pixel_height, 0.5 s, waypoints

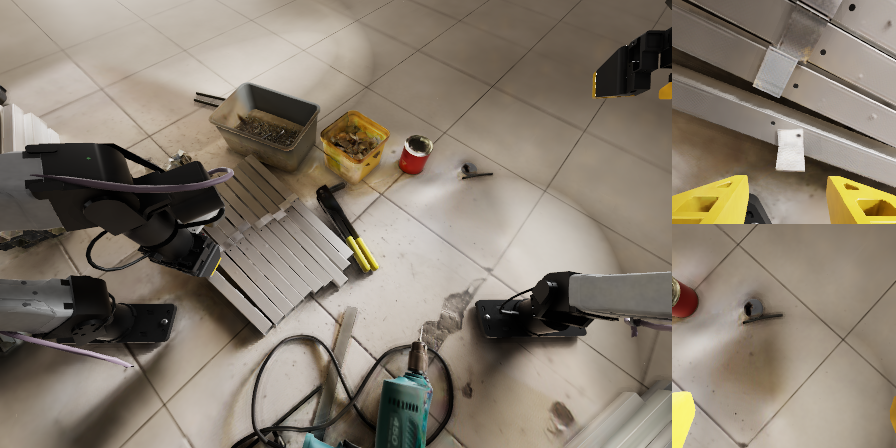R 438 235 351, 1 87 49, 100 -1 -1, 94. L -251 472 171, -3 100 2, 96 3 -29, 37. Camera 552, 2 88 47, 100 -2 0

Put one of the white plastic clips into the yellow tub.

L206273030497497501499
